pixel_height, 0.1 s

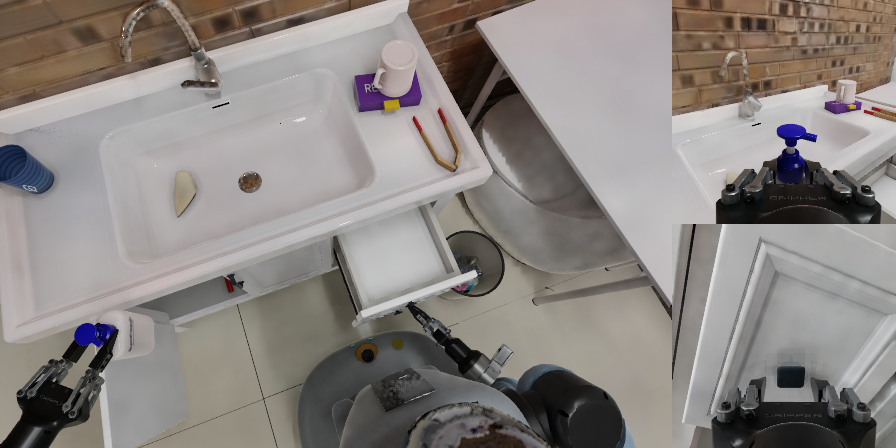R 196 990 86, -68 15 71, 34 93 12, 50. L -346 584 14, 30 30 91, 95 1 -32, 30. Camera 1339, 0 95 30, 100 0 0

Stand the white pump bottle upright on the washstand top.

R412308348500500500501 L088314769501499499470
